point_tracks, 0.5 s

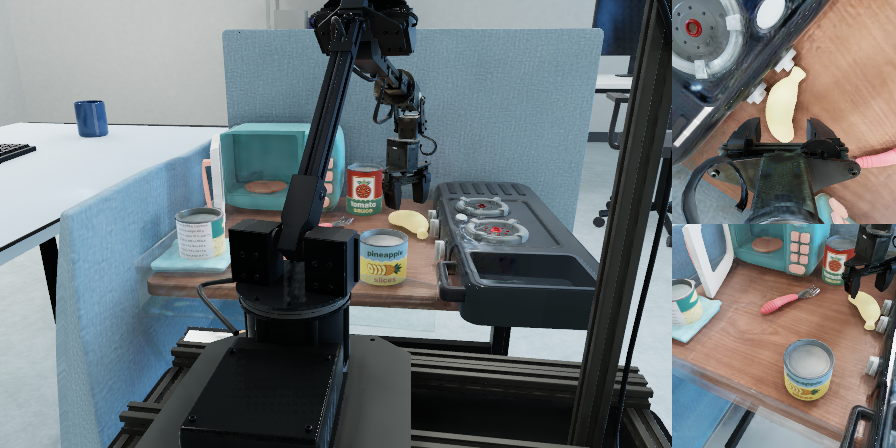R 115 -41 866, 1 94 34, -79 21 -58, 48. Camera 302, 0 -94 -34
0: (409.3, 125.0, 0.826)
1: (421.1, 195.2, 0.886)
2: (391.2, 203.0, 0.846)

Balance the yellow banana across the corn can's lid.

0: (409.2, 140.6, 0.833)
1: (420.3, 209.2, 0.894)
2: (390.9, 217.5, 0.854)
